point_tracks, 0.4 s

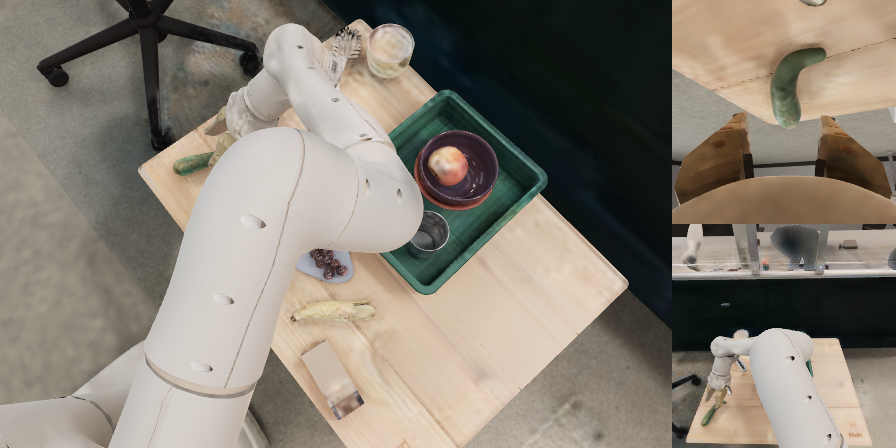R -238 -149 970, -68 38 62, 24 92 -30, 59. Camera 934, -1 -31 -95
0: (248.9, 115.2, 0.895)
1: (210.0, 129.5, 0.982)
2: (216.6, 165.2, 0.958)

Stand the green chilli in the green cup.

0: (248.0, 127.8, 0.934)
1: (211.1, 141.7, 1.021)
2: (217.1, 173.9, 0.998)
